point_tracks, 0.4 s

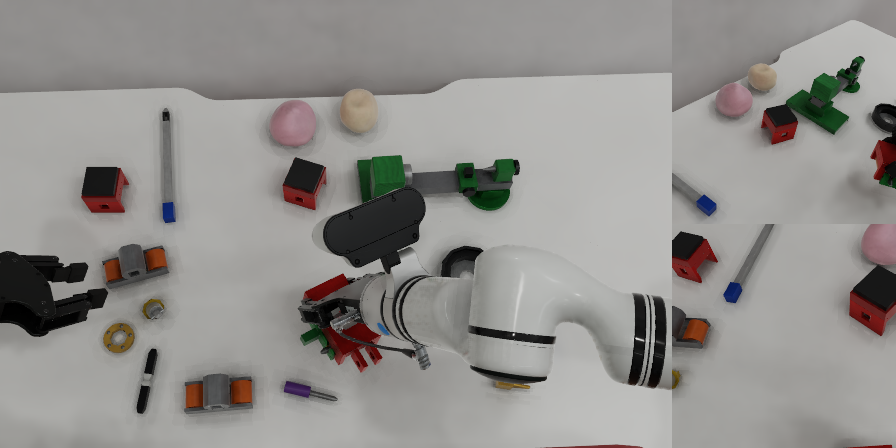R -3 82 758, -38 5 92, 85 -38 37, 51. L -242 59 641, 63 -4 77, 64 58 -50, 34. Camera 796, 0 -45 -90
0: (380.3, 303.3, 0.648)
1: (305.7, 310.3, 0.745)
2: (359.6, 284.0, 0.772)
10: (-56.4, 301.9, 0.548)
11: (93.8, 304.1, 0.627)
12: (68.1, 268.6, 0.654)

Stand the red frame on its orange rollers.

0: (368.0, 307.8, 0.651)
1: (321.8, 304.1, 0.763)
2: (343.3, 290.8, 0.770)
10: (-73.3, 296.0, 0.550)
11: (74.7, 305.5, 0.634)
12: (51.5, 264.5, 0.658)
